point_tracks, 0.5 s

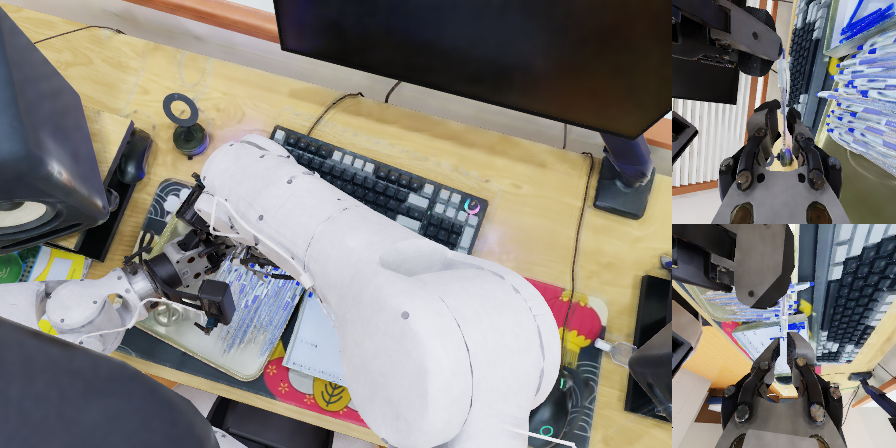R -82 33 844, 2 28 96, 49 -84 23, 8. L -147 11 879, 80 -48 37, 4 65 76, 8. Camera 958, 0 -27 -96
0: (268.6, 223.6, 0.729)
1: (274.7, 255.0, 0.841)
2: (284.6, 238.6, 0.847)
10: (168.3, 271.6, 0.834)
11: (241.2, 237.4, 0.889)
12: (238.1, 225.6, 0.868)

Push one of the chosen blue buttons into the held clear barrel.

0: (306.6, 245.1, 0.700)
1: (305.9, 272.1, 0.813)
2: (317.6, 256.0, 0.819)
10: (168.5, 271.6, 0.834)
11: (240.9, 235.7, 0.886)
12: (238.8, 227.3, 0.870)
